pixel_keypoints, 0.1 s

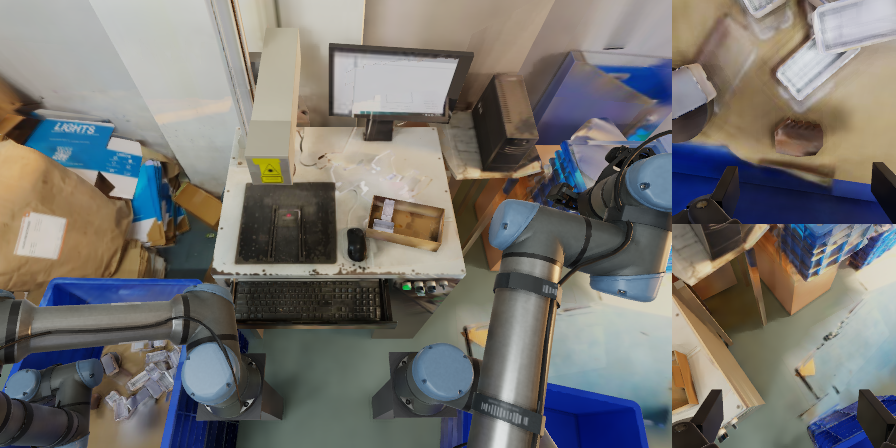R 501 -19 757, 26 11 96, 81 52 -28, 88. L -813 563 1174, -9 52 85, 19 85 -50, 88. Camera 1048, 2 -51 -86

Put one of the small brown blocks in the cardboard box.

L232754509250781515254742503
